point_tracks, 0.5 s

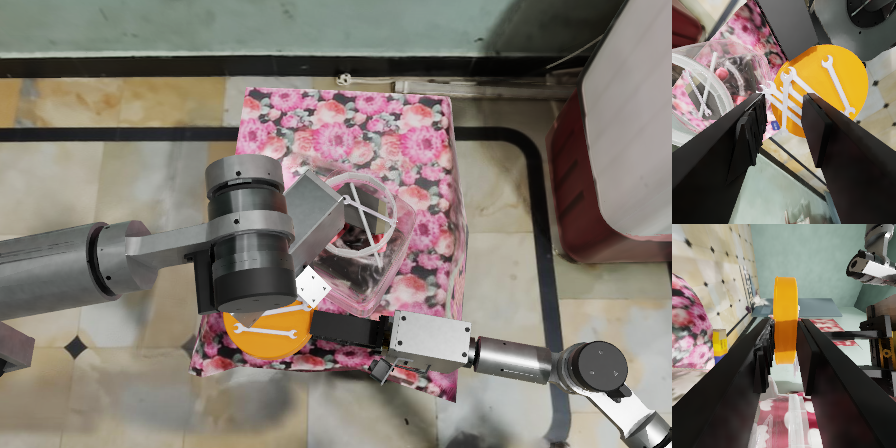R -15 123 698, -98 -16 10, -4 -32 -95, 20. L -52 64 665, 3 31 95, -67 71 -21, 31. Camera 917, -3 -31 -95
0: (423.3, 344.1, 0.686)
1: (324.6, 328.6, 0.716)
2: (322.5, 323.5, 0.679)
10: (277.5, 252.0, 0.551)
11: (275.0, 296.4, 0.660)
12: (305.6, 263.5, 0.671)

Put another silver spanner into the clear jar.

0: (423.3, 344.2, 0.686)
1: (324.2, 327.5, 0.707)
2: (323.1, 324.9, 0.688)
10: (278.7, 257.2, 0.563)
11: (280.7, 294.4, 0.673)
12: (301.8, 273.1, 0.680)
